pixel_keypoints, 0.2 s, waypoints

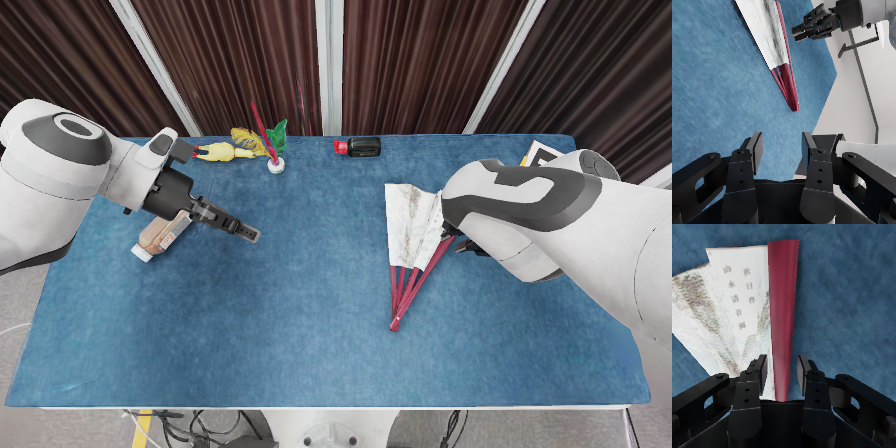R 239 33 770, -26 29 92, 78 63 2, 29. L -151 12 636, 79 44 42, 42 10 -90, 36. Camera 779, -1 -39 -92

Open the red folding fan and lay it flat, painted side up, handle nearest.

R653498516608514513623534513 L340460500414514504407508497
